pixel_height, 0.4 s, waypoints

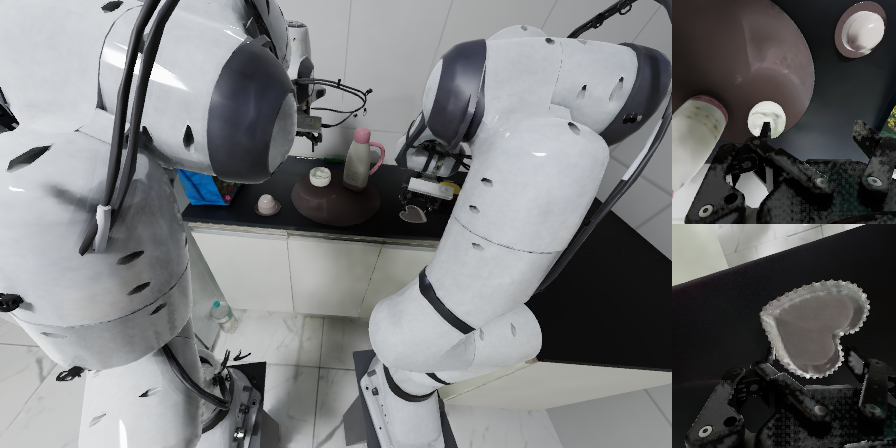R 346 578 672, 0 100 -1, -95 0 31, 77. L -95 393 739, -1 97 23, -100 -1 -1, 88. Camera 611, 5 71 71, 100 -7 0

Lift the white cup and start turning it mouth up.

R414211033500500500480 L265183120475506500500
